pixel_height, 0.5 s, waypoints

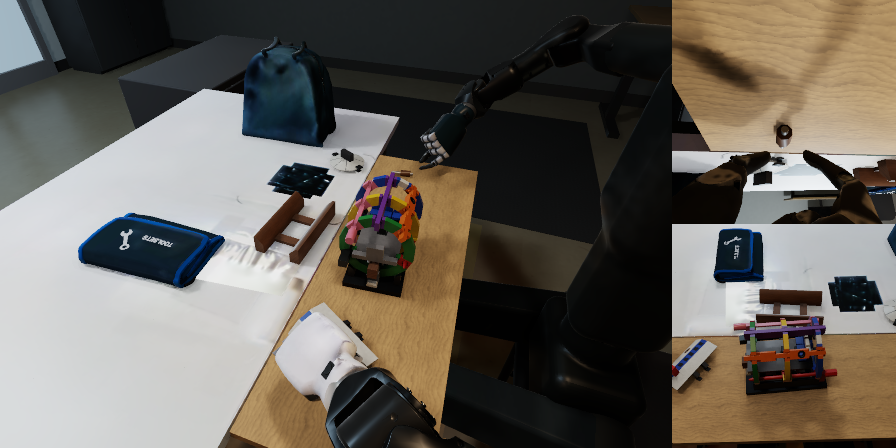R 223 530 892, -69 72 8, -14 -3 -99, 27, tips 9 92 176, 9 139 189, -6 89 119, -24 94 123, -44 99 121. L 5 488 318, 21 88 42, -67 -18 72, 28, tips -14 100 176, -12 152 179, 3 103 116, 23 104 115, 41 111 118. Camera 570, 0 63 77, 100 0 0

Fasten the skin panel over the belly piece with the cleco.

R407175006503498501504t500501500i500499500r500500500 L341349082500500500497t500501500i500500500
